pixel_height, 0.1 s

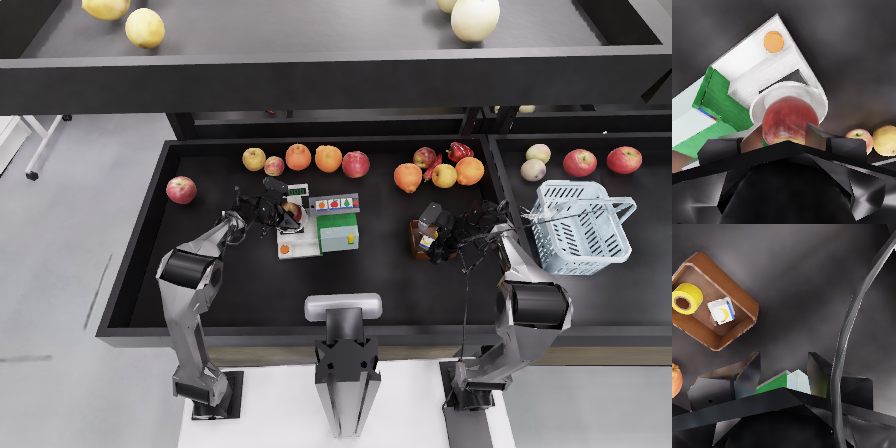R 242 879 488, -27 94 19, -60 -1 -80, 43. L -175 919 616, 18 87 46, -89 -6 46, 44. Camera 1084, -2 84 54, 100 2 0

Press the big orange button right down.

R436248206500500500501 L281223155510494498488
